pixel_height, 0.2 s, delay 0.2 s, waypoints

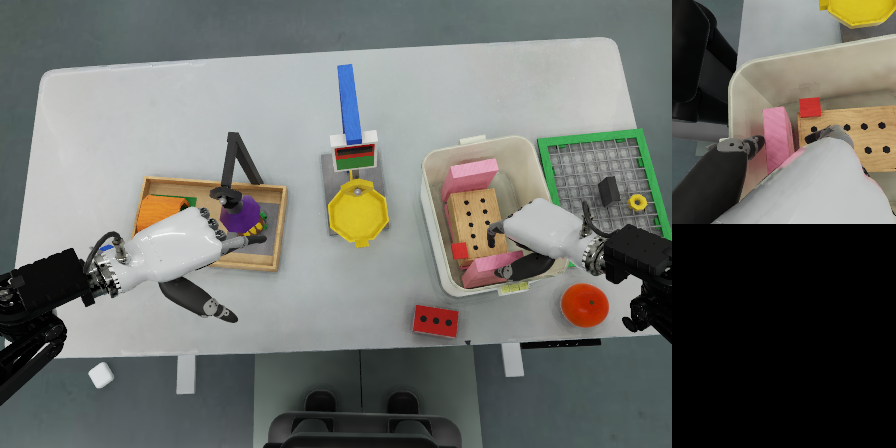R 210 810 186, -48 86 -16, -7 14 99, 38, tips 30 96 226, 41 153 226, 11 109 168, -6 123 161, -22 138 155. L -177 710 145, 57 81 -13, 36 -10 93, 91, tips -66 62 229, -74 177 215, -16 105 170, 1 120 164, 17 134 159. Camera 869, -5 96 29, 100 5 0

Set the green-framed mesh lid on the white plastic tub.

R532239104505498488528t511488503i509512498l500500500 L235274159500500500503t501501500i501499501m500500500
